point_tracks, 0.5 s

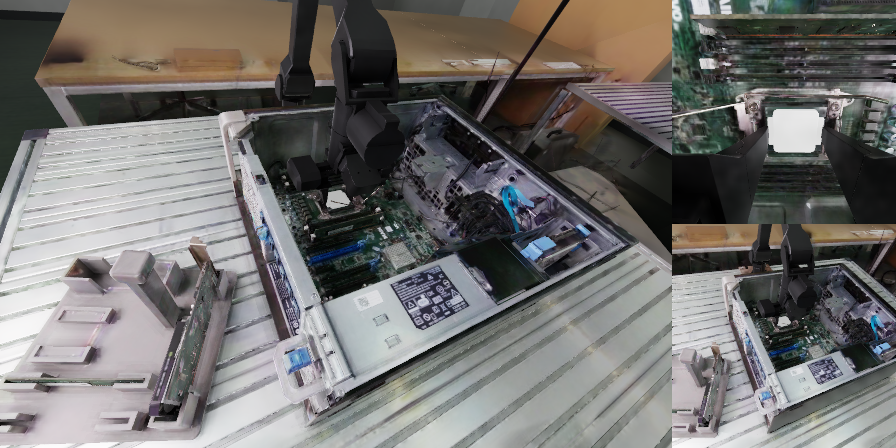R 2 -56 521, -13 65 75, -90 23 -36, 46. Camera 398, 14 -64 -75
0: (347.3, 141.5, 0.431)
1: (352.1, 192.2, 0.533)
2: (321.5, 198.8, 0.509)

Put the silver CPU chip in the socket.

0: (347.4, 141.4, 0.431)
1: (355.4, 191.5, 0.536)
2: (317.9, 199.6, 0.506)
